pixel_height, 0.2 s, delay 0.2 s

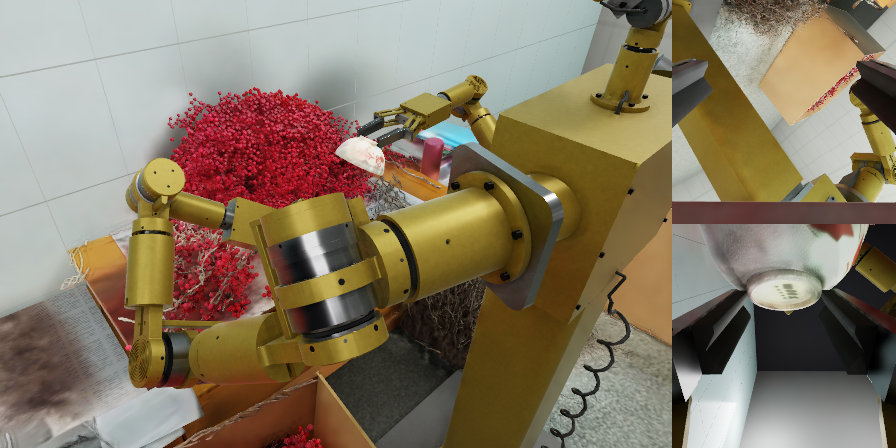R 80 455 934, -76 7 -65, 65 1 -76, 48. L -18 620 750, 79 54 29, 10 -59 81, 90. Camera 767, 0 60 80, 100 0 0

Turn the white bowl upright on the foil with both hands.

R372137312500500500455 L333185234488463431500
